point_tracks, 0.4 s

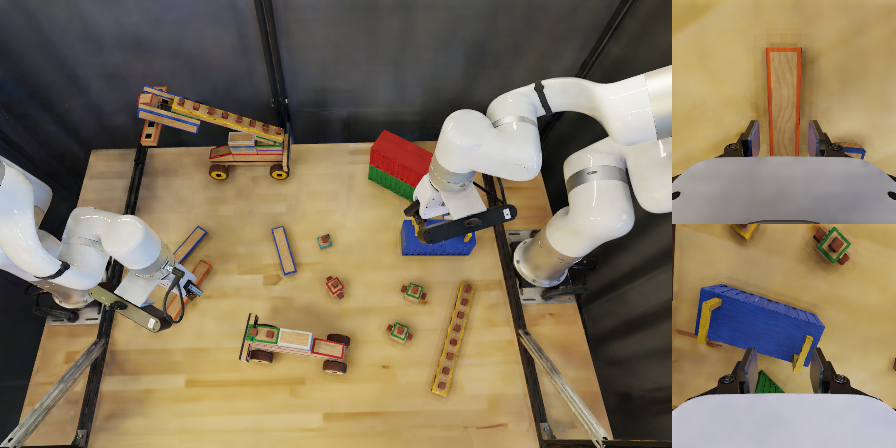R 207 -13 929, 2 44 90, -95 28 -11, 47. L -350 148 997, 2 44 90, -89 -41 22, 47. Camera 988, -2 -44 -90
0: (443.9, 189.0, 0.821)
1: (447.2, 213.4, 0.932)
2: (418.0, 222.1, 0.925)
10: (164.1, 270.3, 0.890)
11: (172.2, 281.8, 1.005)
12: (195.8, 294.7, 0.990)

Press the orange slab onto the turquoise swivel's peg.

0: (443.8, 189.1, 0.821)
1: (447.3, 213.4, 0.932)
2: (417.7, 222.2, 0.925)
10: (166.8, 272.9, 0.902)
11: (174.3, 283.9, 1.017)
12: (198.1, 296.9, 1.002)
